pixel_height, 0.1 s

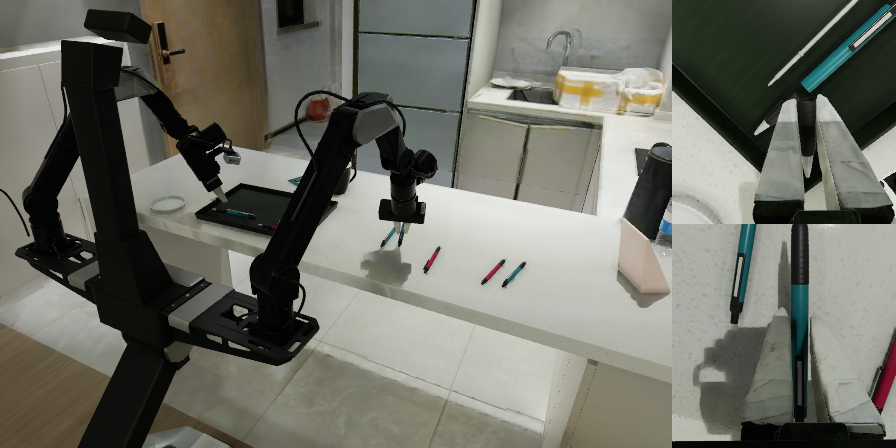R 170 605 1076, 12 89 44, 97 -2 -23, 10. L -334 597 1269, 35 91 20, 43 4 -90, 10. Camera 662, 0 48 88, 100 0 0

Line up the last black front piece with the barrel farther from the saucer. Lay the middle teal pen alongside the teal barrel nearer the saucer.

R388227062501491499494 L233199063500521500494
